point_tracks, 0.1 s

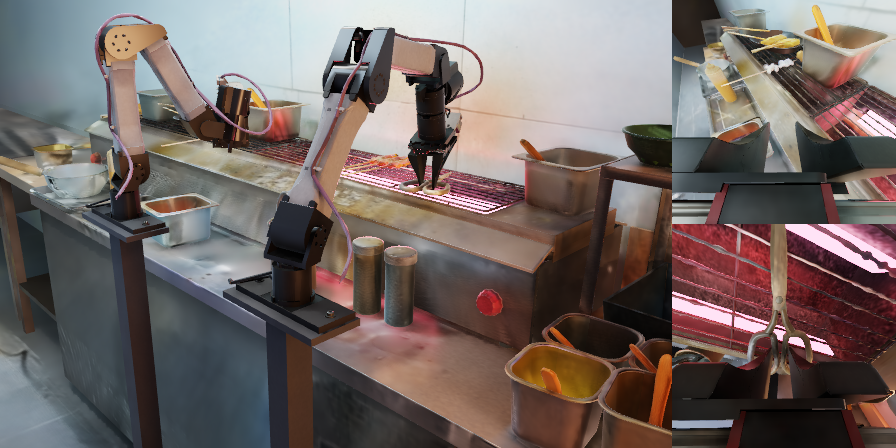R 193 -90 1353, 13 83 54, 89 15 -43, 25. L -276 -221 1667, -22 -24 95, 98 -6 21, 40. Camera 575, 0 -95 -32
0: (425.3, 128.7, 1.288)
1: (418.2, 179.7, 1.363)
2: (438.5, 182.2, 1.343)
10: (231.6, 143.7, 1.553)
11: (240.4, 137.7, 1.673)
12: (216.8, 138.4, 1.661)

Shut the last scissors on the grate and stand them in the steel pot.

0: (426.4, 121.3, 1.286)
1: (425.7, 172.4, 1.358)
2: (434.8, 173.5, 1.349)
10: (231.7, 143.7, 1.553)
11: (240.7, 137.6, 1.673)
12: (216.7, 138.4, 1.660)
